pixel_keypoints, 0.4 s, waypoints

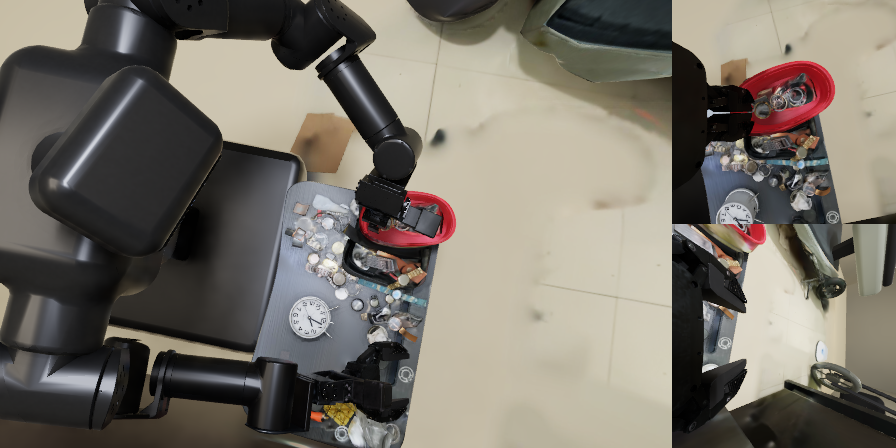R 163 332 1062, 82 10 57, -3 99 -13, 82. L 104 -14 1180, 7 16 99, -40 91 -11, 2. Camera 1277, -1 -14 -99

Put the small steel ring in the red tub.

L547482515544499514547490514
